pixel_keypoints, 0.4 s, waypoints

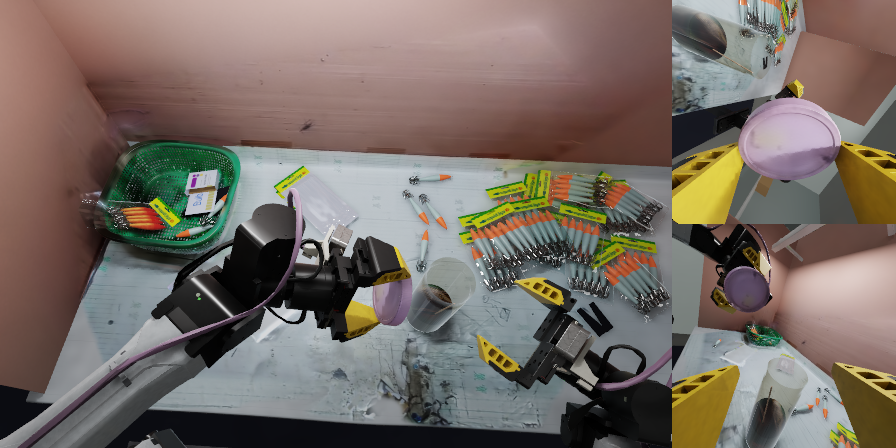R 246 131 576, -81 -58 13, 59 -81 7, 94. L 68 93 517, 94 14 30, 30 -74 -60, 87. Camera 804, 0 -50 -86

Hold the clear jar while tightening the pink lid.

R729684578640668589675574604 L468616479565597543531662501
